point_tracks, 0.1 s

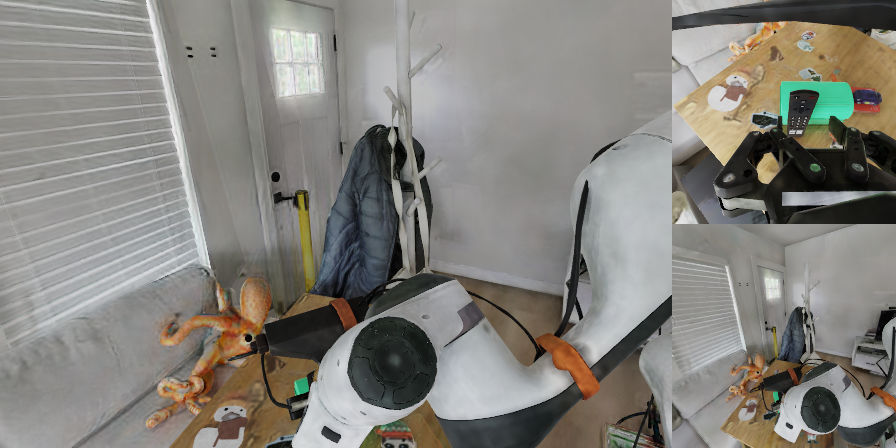R -13 272 586, -18 46 87, 93 -20 30, 66. Camera 597, -6 -93 -36
0: (342.3, 390.3, 0.481)
1: (301.7, 404.4, 0.573)
2: (352.6, 386.0, 0.599)

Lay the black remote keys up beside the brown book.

0: (343.2, 387.1, 0.479)
1: (300.5, 399.2, 0.572)
2: (351.4, 382.1, 0.598)
